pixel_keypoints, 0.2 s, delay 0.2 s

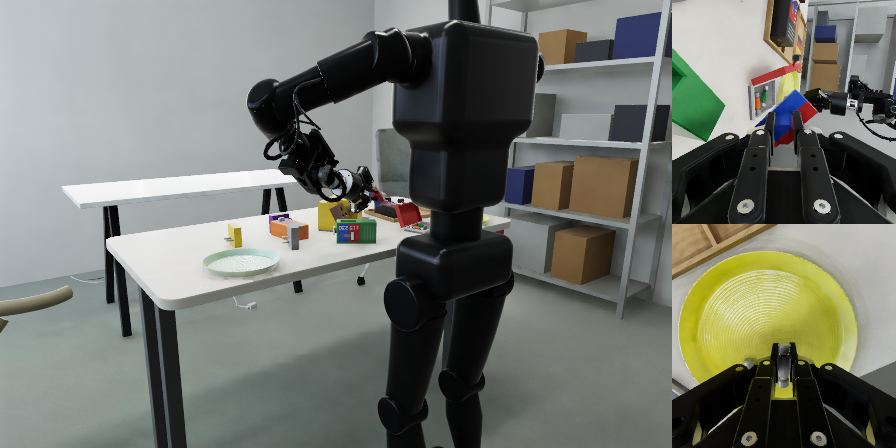R 453 -44 1614, 1 97 25, 99 -4 12, 13. L 107 -83 1335, 58 16 80, 21 -98 4, 19. Camera 369, 0 -97 -23

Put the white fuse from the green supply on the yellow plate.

R630436502625487501631488500 L514444500537453500536462500
